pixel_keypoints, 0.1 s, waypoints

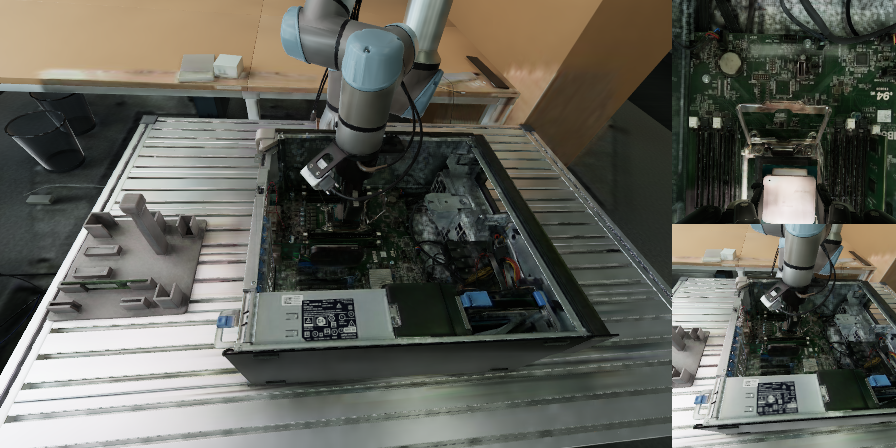R 22 -28 618, -9 62 78, 7 78 -62, 45. Camera 511, 8 -63 -77

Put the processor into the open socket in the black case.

R518419512510477490511491531
